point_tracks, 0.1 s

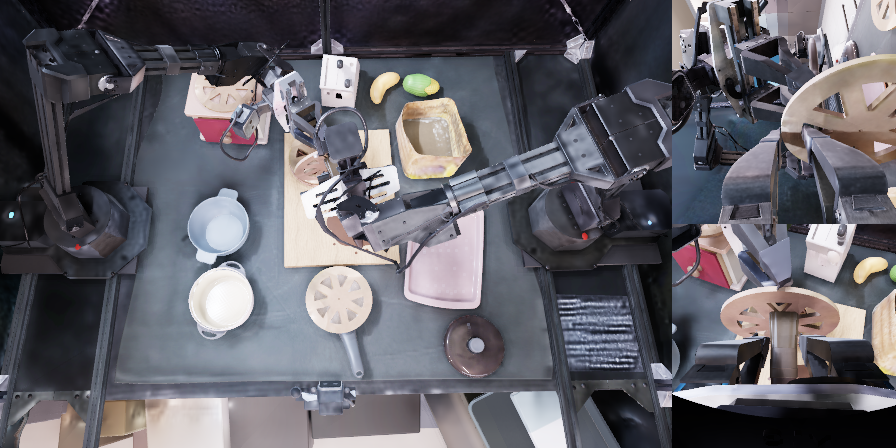R 1 -87 760, -23 -46 86, 95 -30 9, 24. L -17 -134 754, 54 80 -27, 1 32 95, 16. Camera 874, -1 -32 -95
0: (355.2, 202.4, 0.657)
1: (324.4, 177.0, 0.758)
2: (348.7, 169.7, 0.762)
10: (290.2, 94.9, 0.786)
11: (326.2, 150.5, 0.770)
12: (325.5, 140.3, 0.737)

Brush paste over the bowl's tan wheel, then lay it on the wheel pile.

0: (355.2, 201.6, 0.655)
1: (331.2, 174.1, 0.757)
2: (342.3, 170.8, 0.759)
10: (290.1, 94.9, 0.786)
11: (326.0, 148.4, 0.763)
12: (325.7, 142.7, 0.744)
